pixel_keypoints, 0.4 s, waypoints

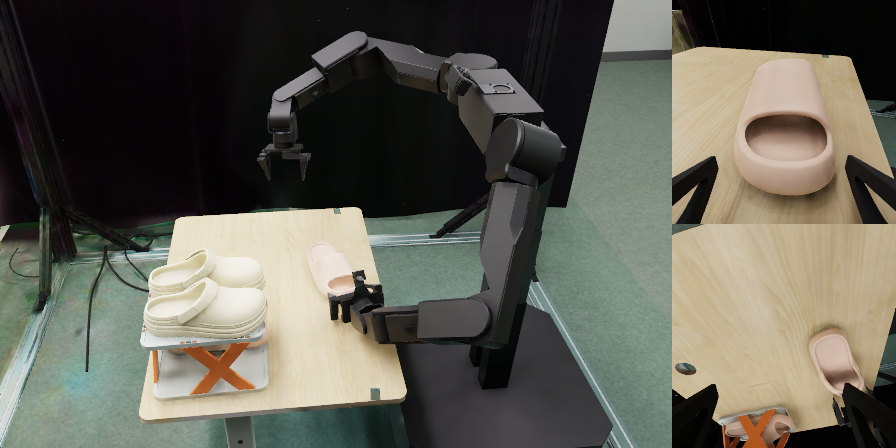R -147 -140 1831, 4 93 37, 99 2 -15, 98. L 31 181 1650, -36 -34 87, 93 -21 31, 99. Camera 1122, 0 -83 -56

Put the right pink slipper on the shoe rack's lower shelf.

R448369500430429500471429500 L524622522528584521485600520
